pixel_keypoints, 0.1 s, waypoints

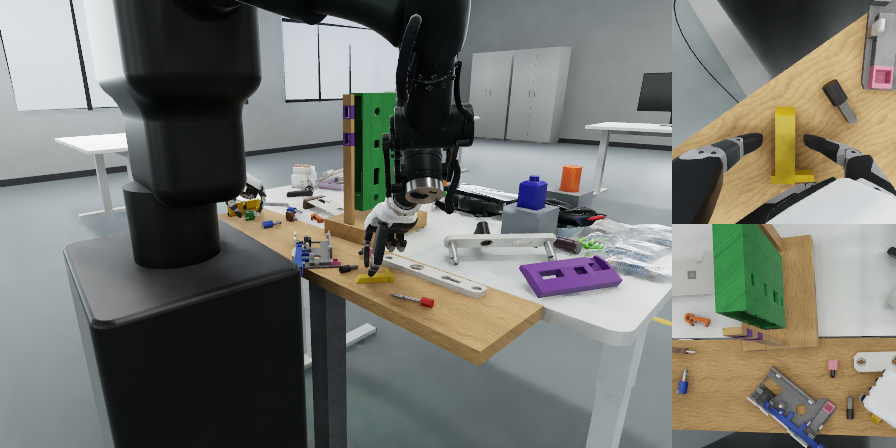R 60 81 797, -24 94 26, -12 -29 95, 33, tips -3 109 204, -4 163 211, -13 120 143, -34 125 145, -52 130 146. L -239 -33 1200, 17 98 9, 83 -19 52, 49, tips 10 100 208, 12 169 213, 20 120 144, 41 126 145, 59 131 145. Camera 348, -1 -95 -30

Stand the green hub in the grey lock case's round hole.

R549474500535575497530557504t500500500i500500500 L407419499418481489411484510t500513498i500489497
